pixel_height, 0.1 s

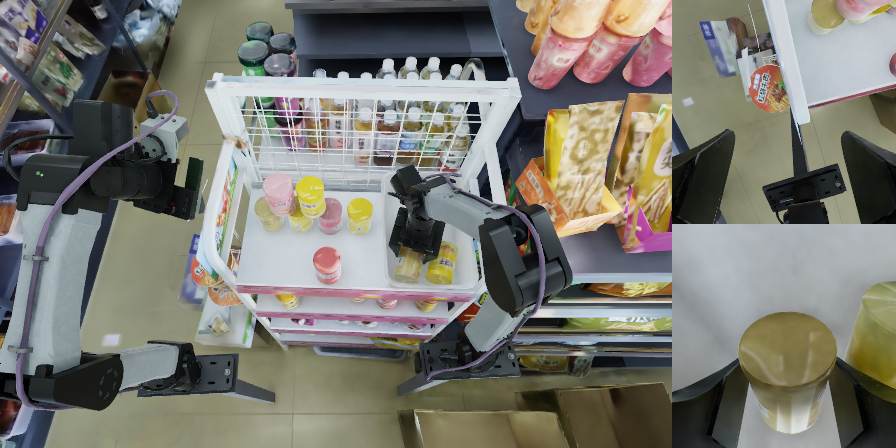R 175 860 360, 8 99 7, 94 -6 -32, 62. L -298 582 356, 16 82 55, 95 1 -30, 86. Camera 896, -1 89 46, 100 1 0

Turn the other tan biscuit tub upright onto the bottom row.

R412254040501500500492 L178199314500500500501
